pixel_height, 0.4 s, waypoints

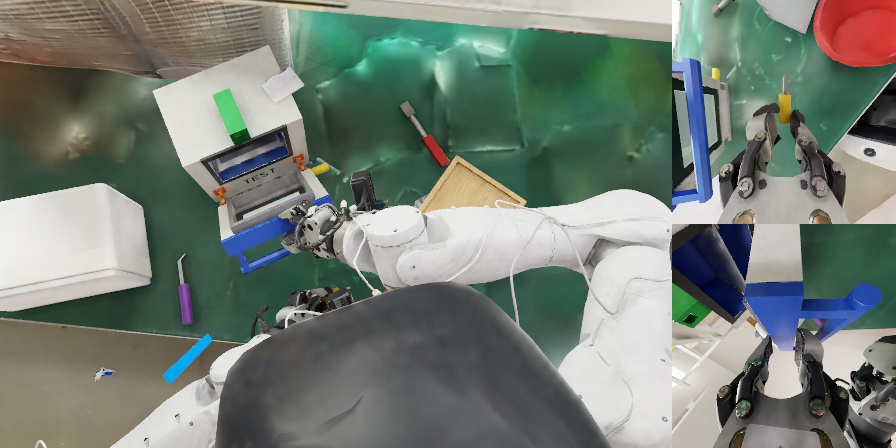R -80 826 175, -67 68 30, 30 62 -73, 31. L -25 916 56, 41 73 55, 38 41 -83, 14. Camera 1038, 0 98 21, 100 0 0

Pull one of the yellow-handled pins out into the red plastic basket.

R289224211500500500469 L398319091460508482486
